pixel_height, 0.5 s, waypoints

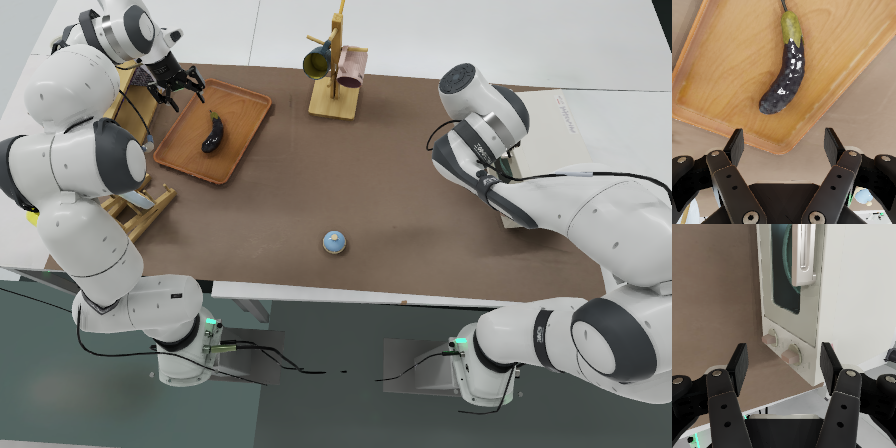R 415 827 545, 54 84 5, 84 -54 8, 61. L -409 908 770, 24 96 -16, 95 -19 25, 78. Camera 1077, 1 92 40, 100 -2 0

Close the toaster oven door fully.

done
